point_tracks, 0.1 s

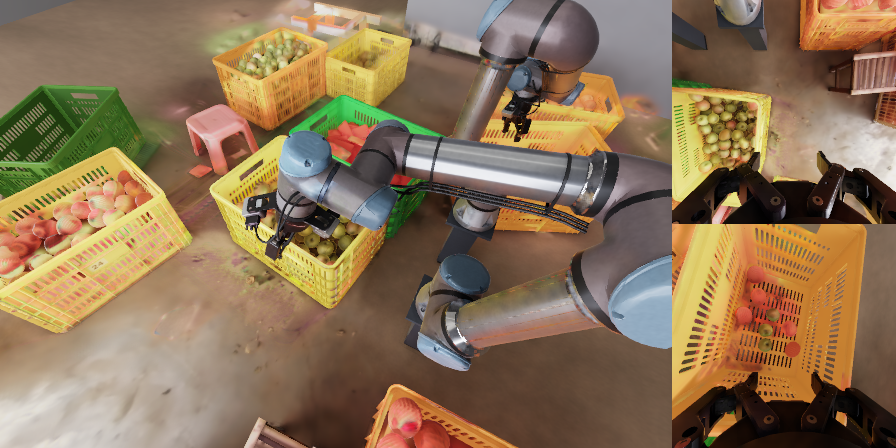R 728 -364 1276, 8 74 67, 11 66 -74, 83. L -113 41 720, -23 48 84, -48 70 -53, 87. Camera 1191, 0 -60 -80
0: (519.9, 108.3, 1.196)
1: (504.1, 131.5, 1.315)
2: (517.4, 142.6, 1.238)
10: (293.6, 215.5, 0.619)
11: (274.5, 258.6, 0.692)
12: (300.3, 225.4, 0.749)

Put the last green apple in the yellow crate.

0: (490.8, 109.7, 1.174)
1: (477.0, 131.8, 1.296)
2: (490.2, 144.0, 1.223)
10: (293.6, 215.5, 0.619)
11: (274.5, 258.6, 0.692)
12: (300.3, 225.3, 0.749)
